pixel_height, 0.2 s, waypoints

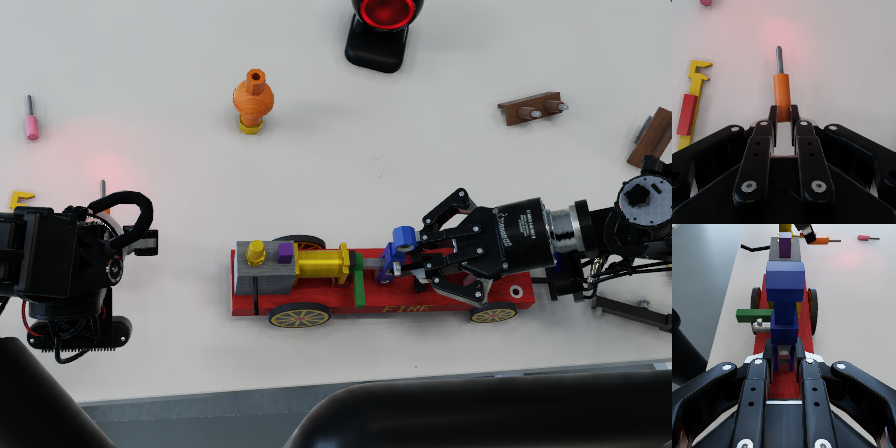R 205 784 329, -86 50 -7, -9 -1 100, 21. L -129 829 358, -3 87 50, 100 0 6, 15. Camera 883, 15 89 42, 99 -16 0

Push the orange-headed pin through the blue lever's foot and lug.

R402261098500500500479 L101209086507501500485
